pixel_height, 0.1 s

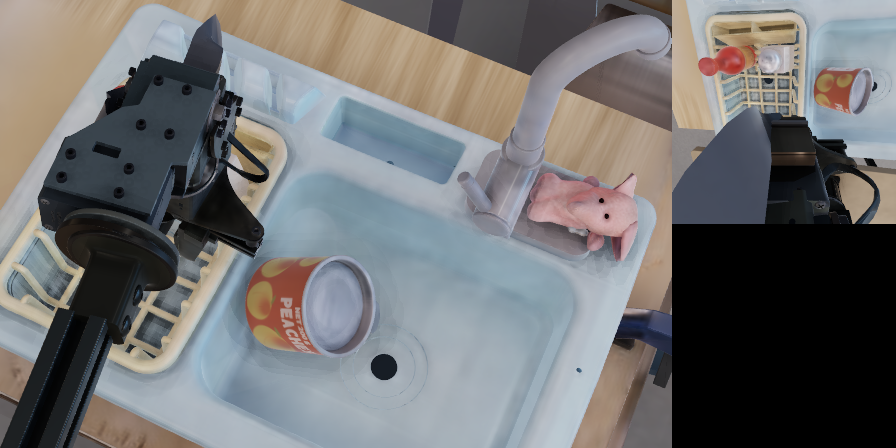R -92 576 251, -13 99 6, 89 14 -44, 9. Camera 708, 0 92 40, 100 0 0

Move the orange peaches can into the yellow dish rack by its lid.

R239246128506504522506
